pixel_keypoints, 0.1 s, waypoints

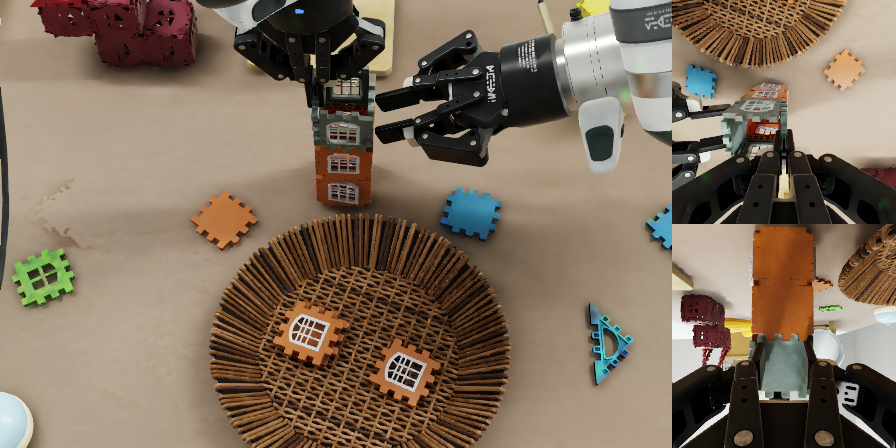R 50 -100 923, -91 18 38, -4 86 -51, 34. L -18 -121 902, 5 51 86, -100 -2 7, 6. Camera 867, 0 -51 -86

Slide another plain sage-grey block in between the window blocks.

R680297501554303501553379499 L477164497470301497492302498
